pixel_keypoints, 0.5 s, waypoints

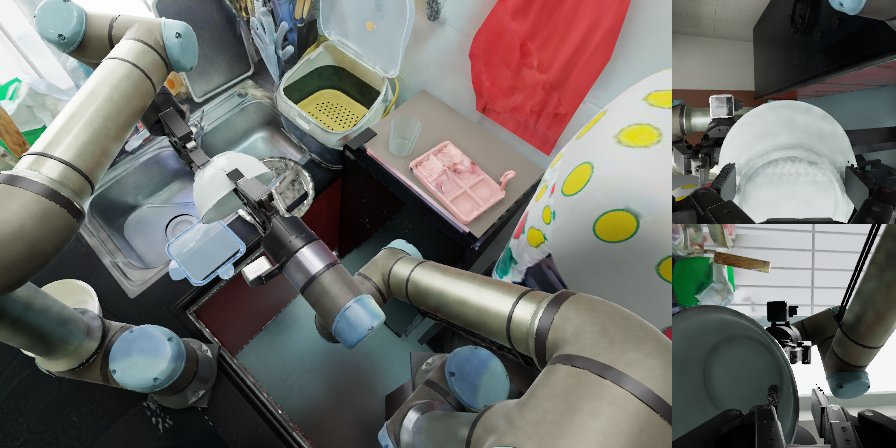R -164 -70 638, -65 -71 28, 7 -42 -90, 30. L -238 -93 705, 61 79 -3, -24 22 95, 87. Camera 970, 1 -48 -88

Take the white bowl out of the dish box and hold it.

R442507506401441503397420510 L333349500373434475370414528
